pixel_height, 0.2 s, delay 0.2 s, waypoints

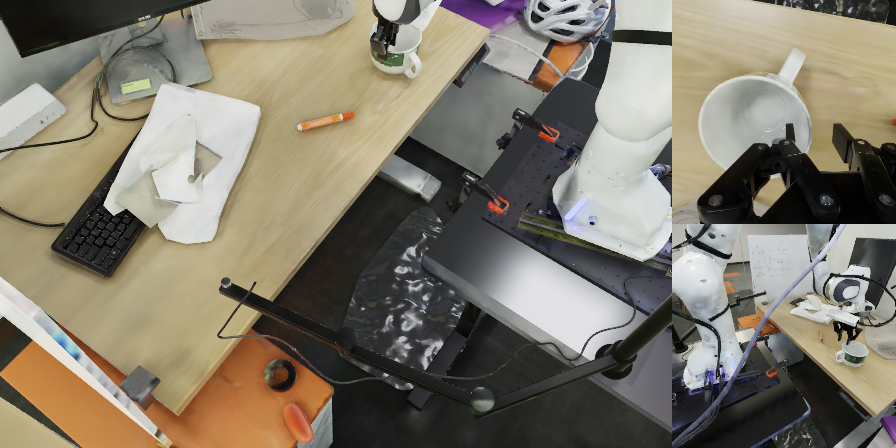R 115 1082 1092, 2 100 4, -44 5 -90, 44. Camera 1183, 0 86 51, 100 0 0

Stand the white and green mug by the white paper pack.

R387051089501500500501
